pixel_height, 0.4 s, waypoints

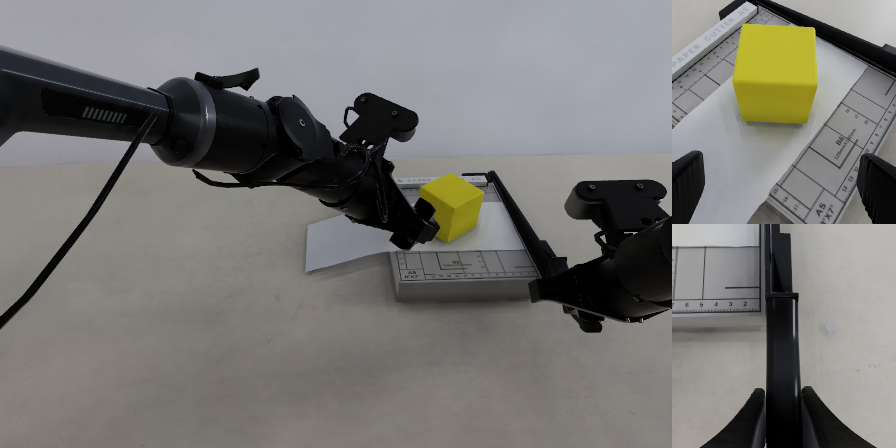R 262 383 331, -1 86 51, 100 0 2, 19. L 73 334 433, 58 67 46, 61 2 -79, 84. Camera 454, -1 63 77, 100 2 0

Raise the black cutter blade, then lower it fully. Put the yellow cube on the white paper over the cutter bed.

R585308065497500499481 L401210120500500500501
